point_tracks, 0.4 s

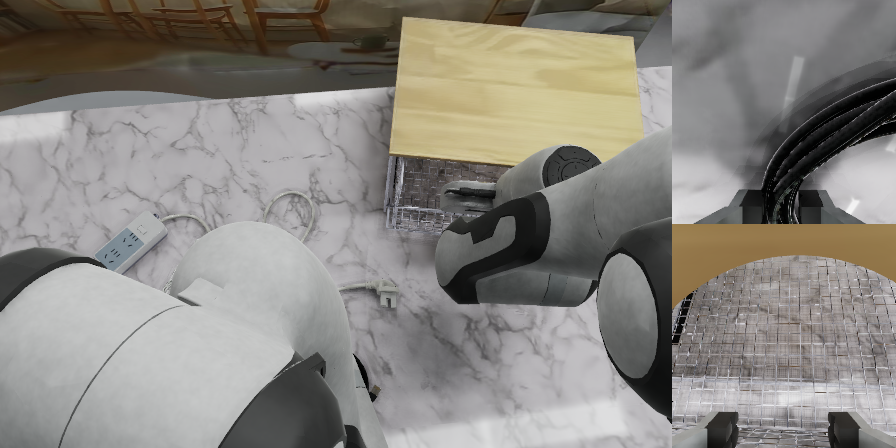R 245 -21 970, -2 10 99, 99 10 1, 50. L -2 276 915, 43 26 87, -35 -84 42, 17. Camera 960, 0 -45 -89
0: (528.0, 198.4, 0.850)
1: (479.5, 207.2, 0.969)
2: (526.8, 212.1, 0.970)
10: (292.8, 423.3, 0.811)
11: (330.3, 410.5, 0.923)
12: (339.5, 436.3, 0.907)

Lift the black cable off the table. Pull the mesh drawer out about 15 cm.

0: (526.5, 234.2, 0.826)
1: (478.1, 258.7, 0.940)
2: (527.6, 264.0, 0.938)
10: (290.9, 419.6, 0.793)
11: (331.9, 413.4, 0.901)
12: (336.9, 427.6, 0.893)
